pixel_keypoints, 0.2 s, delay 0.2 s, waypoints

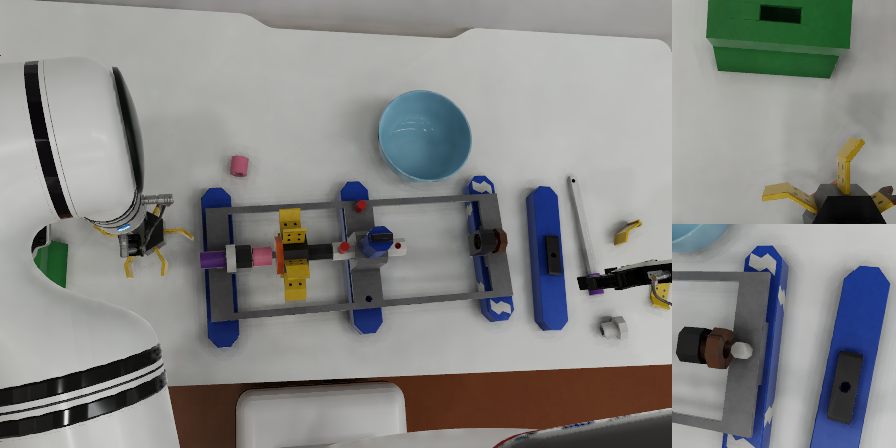R 389 79 860, -46 17 87, 86 -16 49, 56. L -256 5 764, -17 16 97, -9 -98 15, 22. Camera 892, 17 -23 -96

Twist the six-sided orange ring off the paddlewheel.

R839563444735586439767563451 L294469485314471487312494493
